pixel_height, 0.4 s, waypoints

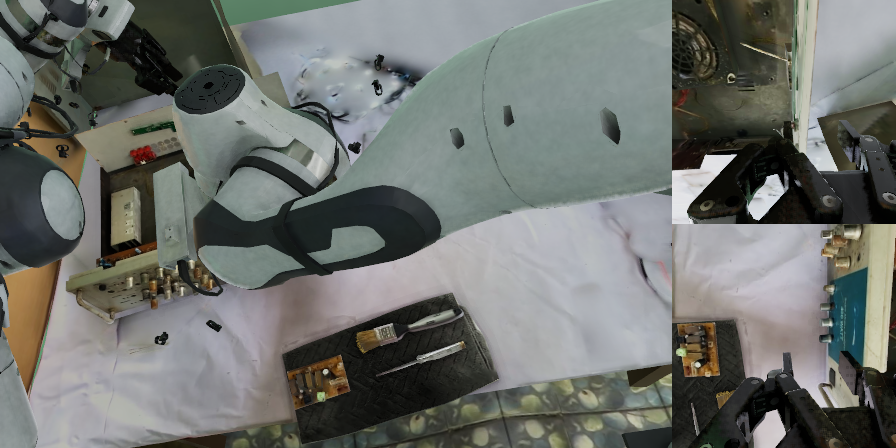R -224 652 341, -16 99 1, -24 -5 97, 47. L -421 652 725, 34 94 8, -24 1 97, 47. Camera 834, -14 85 50, 99 16 0

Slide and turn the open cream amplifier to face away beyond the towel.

R199230186492500505505 L176084182500500500501
